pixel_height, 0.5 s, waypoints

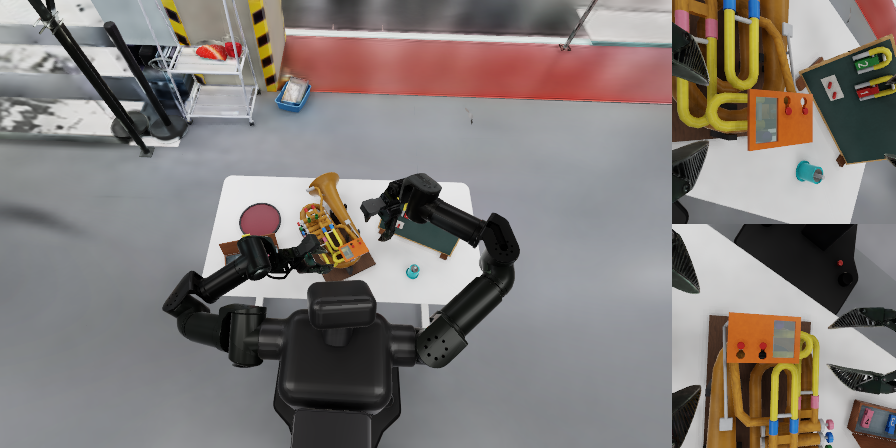R 126 1151 577, -30 94 -14, -49 -3 87, 82. L -35 1235 504, 63 71 32, 45 0 -89, 55. Camera 1415, -1 88 47, 100 1 0

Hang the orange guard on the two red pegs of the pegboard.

R365238232493504508503 L329259180500500500501
